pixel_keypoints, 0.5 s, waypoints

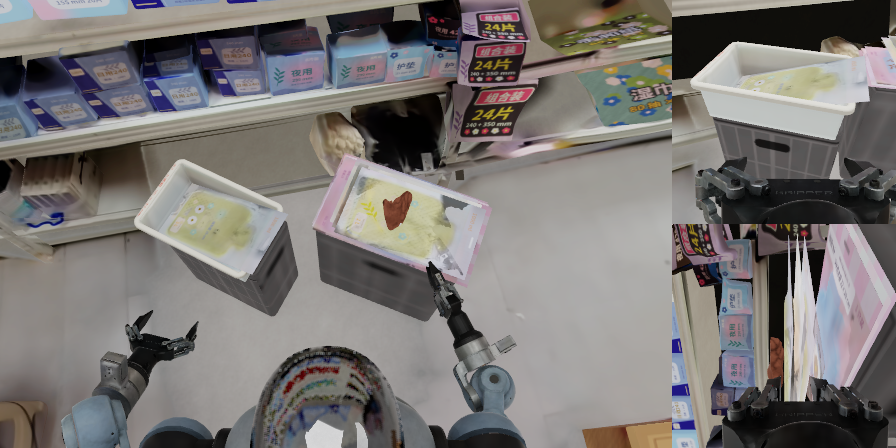R 221 103 1213, -39 -84 37, 1 40 92, 32. L -349 199 1127, 20 -48 85, 97 21 -11, 104. Camera 1676, 0 -40 -92

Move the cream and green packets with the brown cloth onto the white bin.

R608606515586533517583543512
